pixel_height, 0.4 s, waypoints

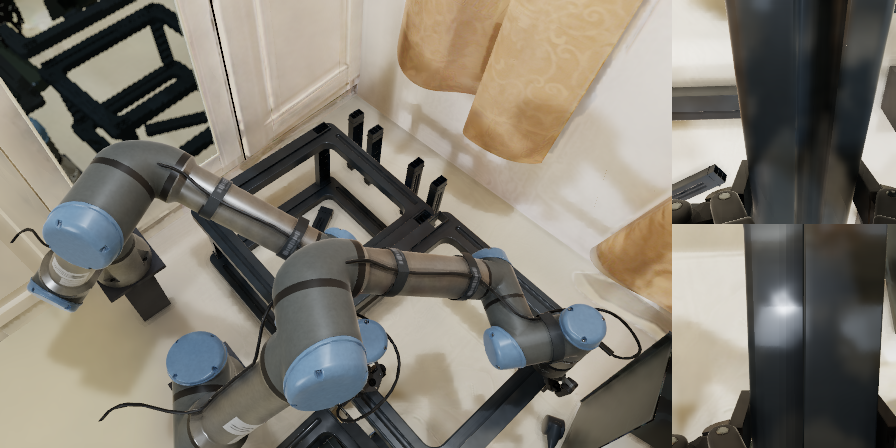R 432 1155 361, 4 100 3, 65 0 -76, 63. L -19 1157 413, -23 94 26, -76 -1 -64, 57. Camera 1494, 0 84 55, 100 0 0

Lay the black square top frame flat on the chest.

R526373354500500500460 L319349357500500499460
